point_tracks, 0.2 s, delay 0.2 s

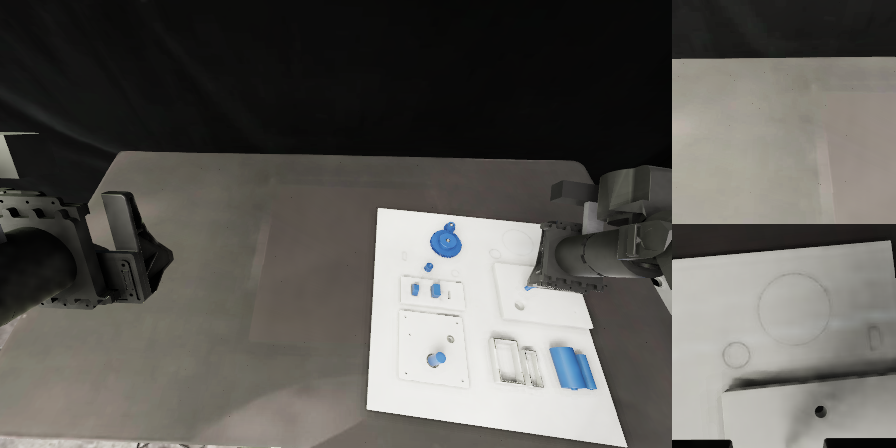R 345 103 488, 10 16 98, 98 18 -12, 10. L -233 40 324, 3 -34 94, 100 3 -3, 74. Camera 533, 0 -52 -85
0: (590.6, 288.1, 0.370)
1: (526.7, 281.9, 0.490)
2: (544.9, 285.5, 0.486)
10: (18.9, 331.7, 0.211)
11: (173.3, 259.9, 0.323)
12: (92.9, 257.1, 0.325)

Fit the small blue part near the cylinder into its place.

0: (562.4, 308.0, 0.342)
1: (500.3, 301.1, 0.459)
2: (512.8, 301.5, 0.459)
10: (19.0, 331.6, 0.211)
11: (173.4, 260.0, 0.323)
12: (93.0, 257.1, 0.325)
